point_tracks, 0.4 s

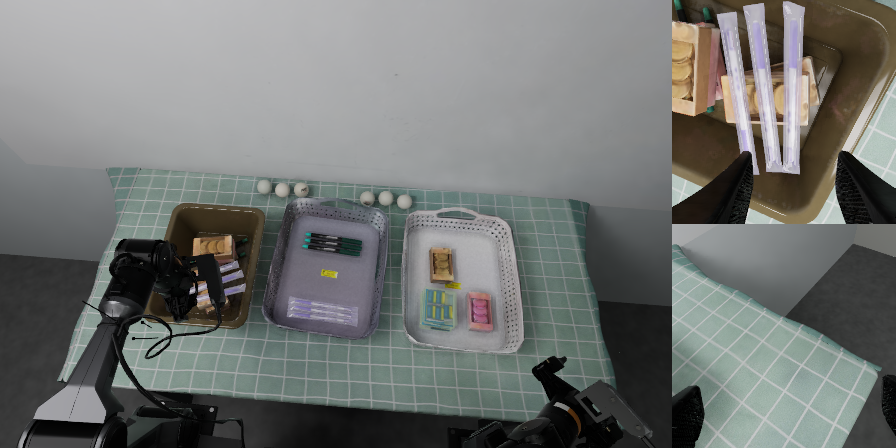R 442 293 758, 67 -12 74, 56 73 -39, 100. L -291 129 840, 0 32 95, 27 91 -31, 46. Camera 980, 2 -49 -87
0: (565.3, 418.2, 0.670)
1: (557.9, 359.1, 0.781)
2: (610.6, 418.3, 0.734)
10: (165.5, 276.9, 0.726)
11: (191.6, 305.2, 0.830)
12: (186.3, 273.0, 0.850)

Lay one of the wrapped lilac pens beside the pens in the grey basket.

0: (565.1, 418.2, 0.670)
1: (557.8, 359.1, 0.781)
2: (610.6, 418.3, 0.734)
10: (181.9, 270.3, 0.776)
11: (201.7, 299.2, 0.875)
12: (198.8, 279.6, 0.893)
